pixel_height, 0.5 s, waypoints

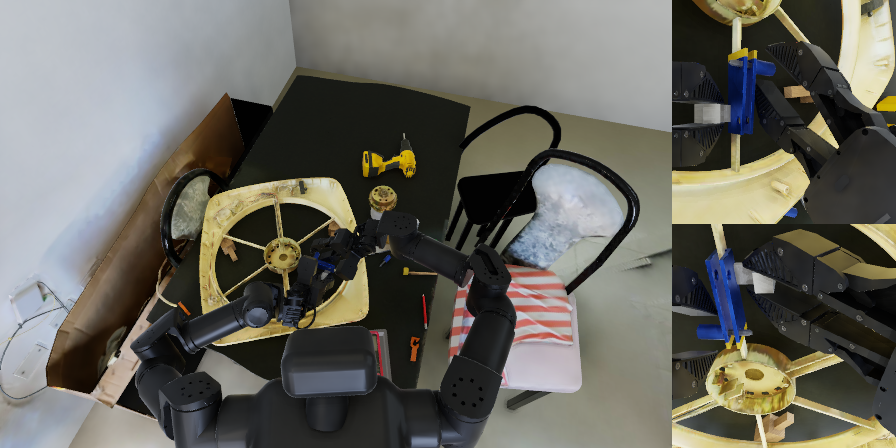R -77 1095 644, -60 77 23, -72 -64 26, 35. L -57 1116 567, 24 70 67, 94 0 -33, 18. Camera 1185, -1 82 57, 100 2 0

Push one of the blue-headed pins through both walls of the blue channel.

R329243154496508490501 L325277069500500500482
